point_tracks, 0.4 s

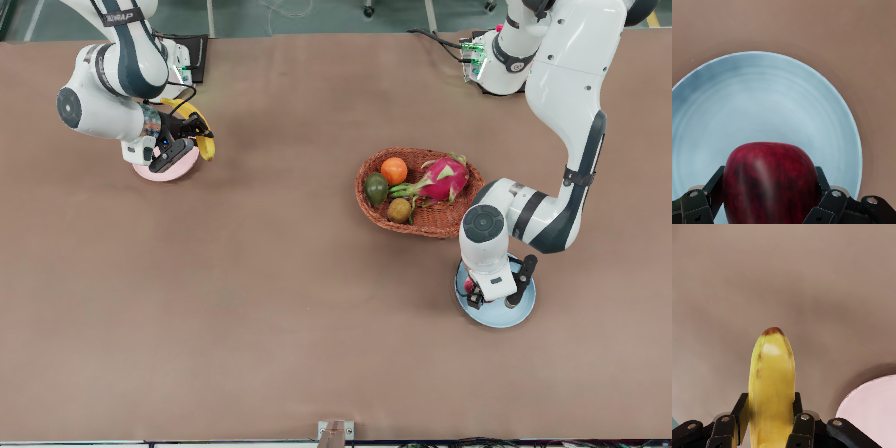R -346 -223 1057, 39 -4 92, -79 50 36, 35. L 368 161 1006, 31 46 83, -49 83 -28, 69. Camera 1045, -2 -35 -94
0: (167.0, 130.0, 0.947)
1: (209.9, 132.0, 1.047)
2: (195.8, 144.3, 1.067)
10: (484.5, 271.5, 0.906)
11: (477.8, 305.0, 0.993)
12: (491.7, 273.7, 1.018)

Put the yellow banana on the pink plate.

0: (129.4, 128.7, 1.000)
1: (170.3, 129.8, 1.103)
2: (167.1, 135.7, 1.111)
10: (481.4, 273.0, 0.910)
11: (479.2, 300.0, 1.001)
12: (486.5, 283.0, 1.015)
